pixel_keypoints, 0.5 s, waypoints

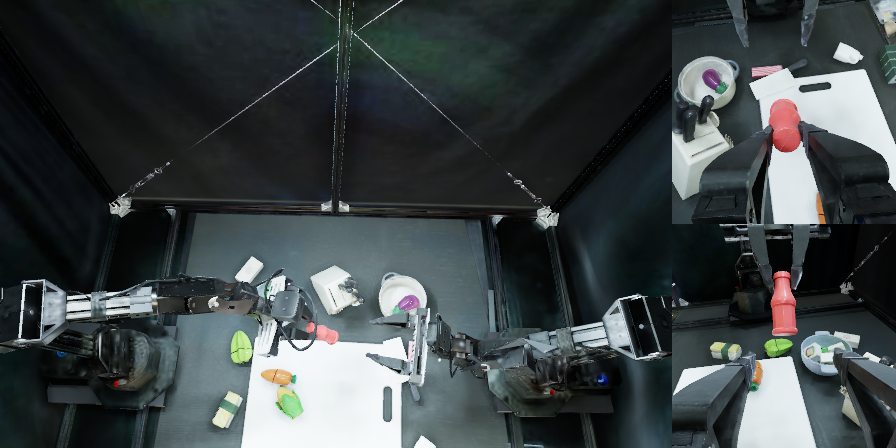R 76 233 1025, -99 -15 8, 17 -88 44, 59. L -46 210 1010, 78 39 48, -16 88 -45, 19. Camera 1256, 2 -44 -90

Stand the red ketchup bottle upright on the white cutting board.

R617686504555704504560643506 L446657519482690545485676536
